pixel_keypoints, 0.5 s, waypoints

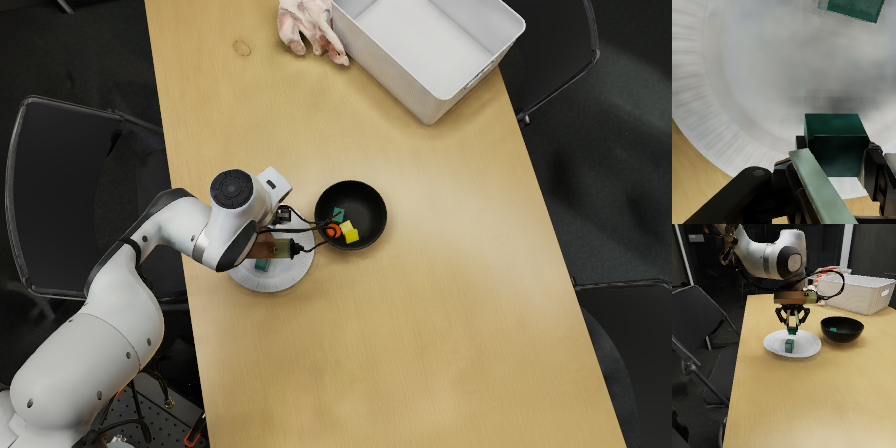R -167 -7 1056, 0 14 99, -100 -1 0, 33. Camera 1078, 0 -22 -98

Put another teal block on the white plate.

R422488520435499518427499518
